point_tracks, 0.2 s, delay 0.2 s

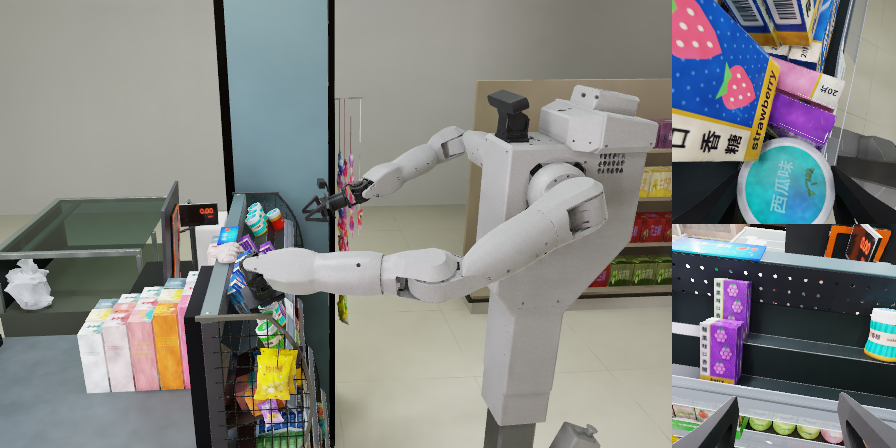R -104 -34 2095, -92 38 -6, -22 -40 89, 61. L -188 220 1622, 5 51 86, 88 -43 20, 54. Base. Camera 846, 0 -94 -34
0: (338.0, 201.6, 2.102)
1: (308.8, 218.9, 2.059)
2: (304.8, 210.1, 2.131)
10: (260.4, 285.9, 1.519)
11: (279.5, 298.2, 1.629)
12: (255.1, 310.4, 1.615)
base: (0.000, 0.000, 0.000)

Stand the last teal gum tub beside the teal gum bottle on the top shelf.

0: (346.8, 211.0, 2.040)
1: (318.8, 227.9, 1.979)
2: (310.9, 218.2, 2.047)
10: (270.7, 274.5, 1.506)
11: (284.6, 290.0, 1.616)
12: (263.9, 298.5, 1.602)
